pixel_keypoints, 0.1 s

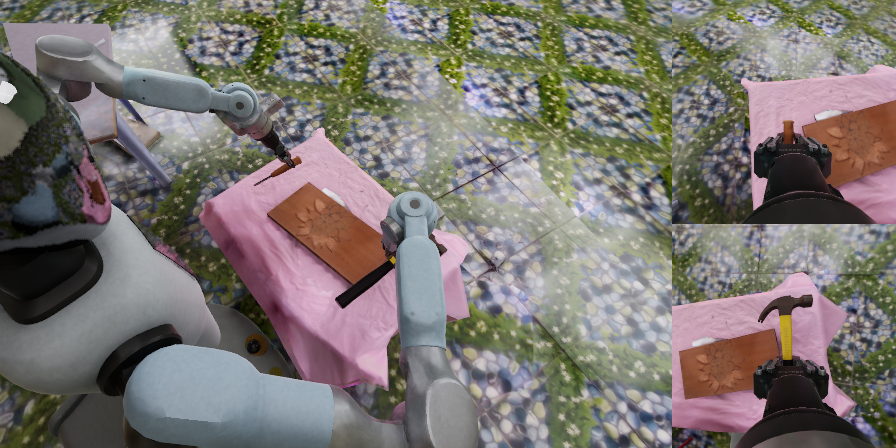R 148 102 1006, 0 39 92, 57 75 -32, 24. L -140 -189 1198, 34 37 87, 53 69 -50, 24. Camera 989, 0 -53 -85

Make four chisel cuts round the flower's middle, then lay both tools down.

R565543529558565518562574525 L440372523457409526453403516
